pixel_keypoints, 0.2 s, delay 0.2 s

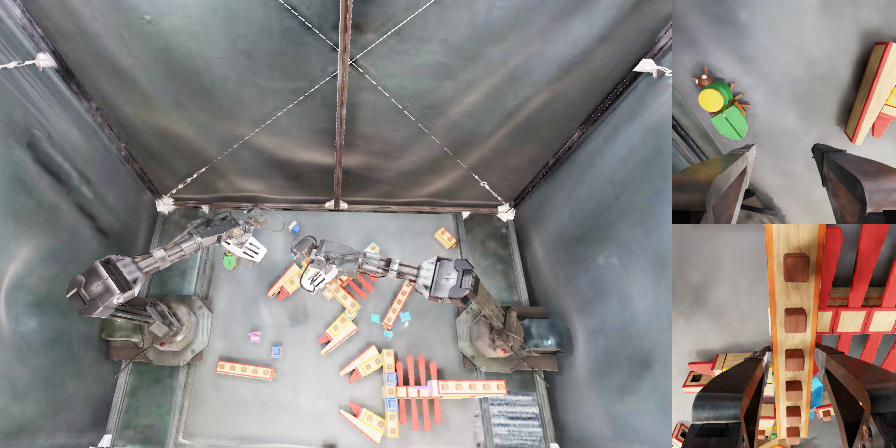R -18 176 1177, 5 50 87, 72 -62 31, 31. L -272 104 1186, -2 44 90, 88 44 -19, 46. Camera 1235, 2 -43 -90

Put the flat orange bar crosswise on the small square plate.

R490567508491594511496587503 L403530506420563504399545505
